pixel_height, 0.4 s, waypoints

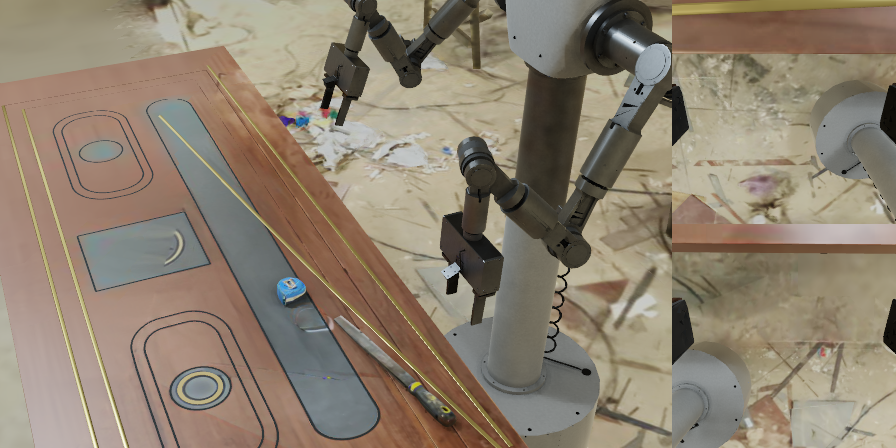R -9 1249 2316, -28 95 -10, -39 -1 92, 94. L 263 1247 1494, -2 100 1, -39 -2 92, 94. Base. Camera 1370, 0 57 82, 100 0 0

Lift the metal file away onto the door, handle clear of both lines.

R333113121500500500500 L464303123500500500500 B516487500
